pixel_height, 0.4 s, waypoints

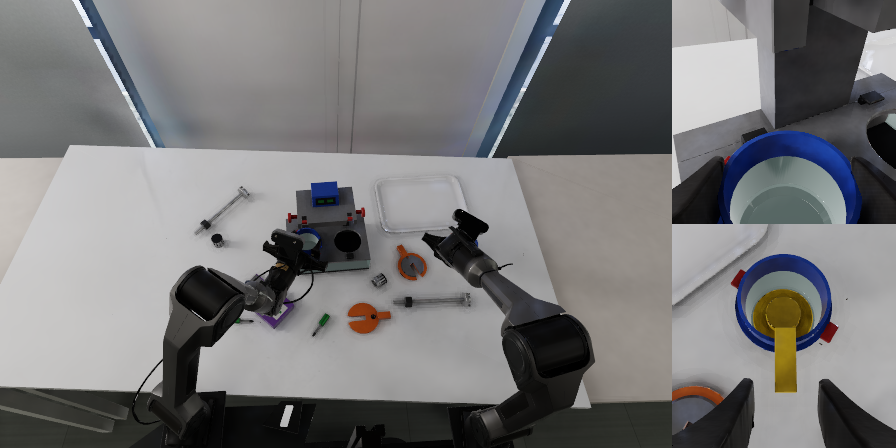R 301 852 467, 29 87 41, 81 0 -58, 36. L -67 881 528, 33 33 88, 93 1 -36, 70. Camera 960, 1 84 55, 100 -1 0

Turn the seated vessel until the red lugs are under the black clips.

R457256107500501500499 L306240080500522500497
